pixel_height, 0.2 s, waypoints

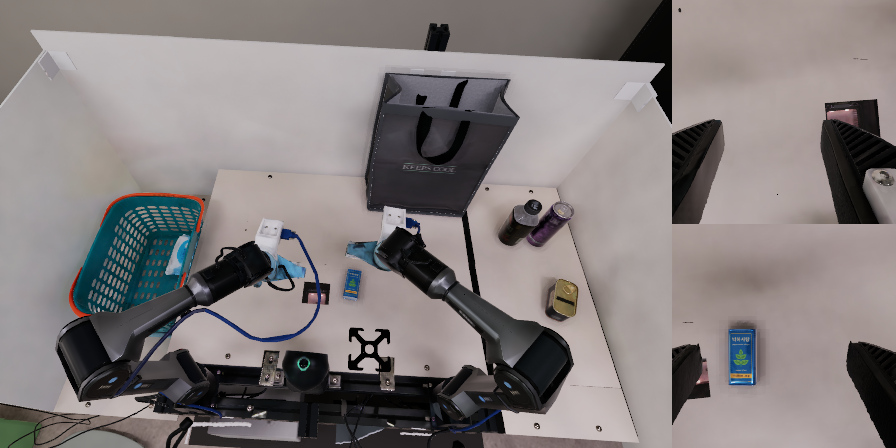R 127 779 399, 2 91 41, 99 5 -16, 96. L -124 805 384, 5 91 41, 99 2 -17, 64. Camera 1084, 2 85 53, 100 -3 0

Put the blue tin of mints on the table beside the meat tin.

R360269254497504493493 L252266292500502499501
